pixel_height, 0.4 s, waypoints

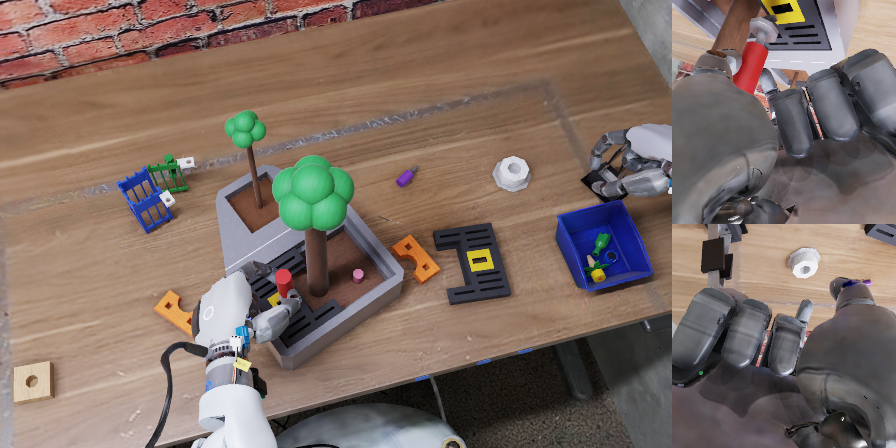R 394 943 564, -43 90 5, -12 0 -99, 24, tips -56 -148 229, -53 -180 230, -26 -148 133, -5 -150 127, 11 -158 120. L -73 965 392, 49 78 39, -72 11 69, 21, tips -71 153 215, -70 183 216, -34 149 119, -15 153 120, 4 157 115. Camera 1112, 0 89 46, 100 0 0

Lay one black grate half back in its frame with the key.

R597176170500500500502t500499500i500501500 L352305159499518501479t500500500i500500500m500500500
